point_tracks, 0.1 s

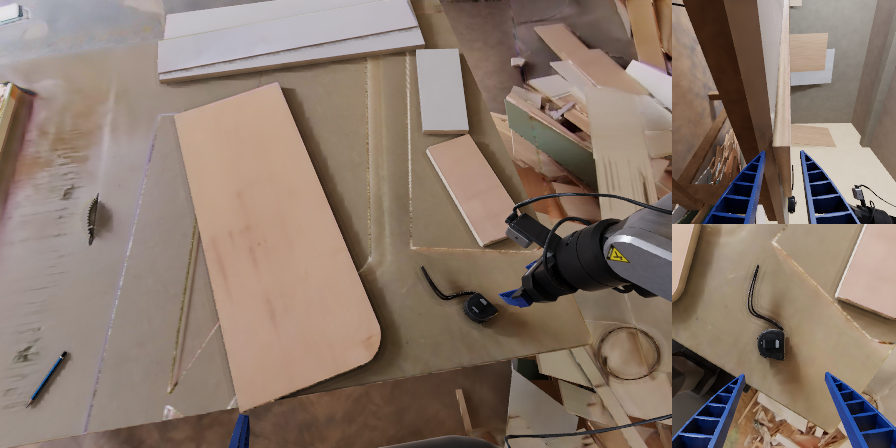R 341 108 729, -16 30 94, 75 -58 31, 79. L -184 401 794, 11 -88 47, -6 -48 -88, 34. Camera 882, -6 -46 -89
0: (565.4, 270.4, 0.616)
1: (503.1, 299.7, 0.714)
2: (535.5, 265.9, 0.745)
10: (230.7, 493.9, 0.737)
11: (241.0, 422.2, 0.770)
12: (248.0, 423.0, 0.817)

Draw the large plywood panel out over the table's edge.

0: (565.4, 270.3, 0.616)
1: (503.1, 299.7, 0.714)
2: (535.6, 265.9, 0.745)
10: (231.1, 491.5, 0.739)
11: (241.4, 420.0, 0.772)
12: (248.3, 421.1, 0.819)
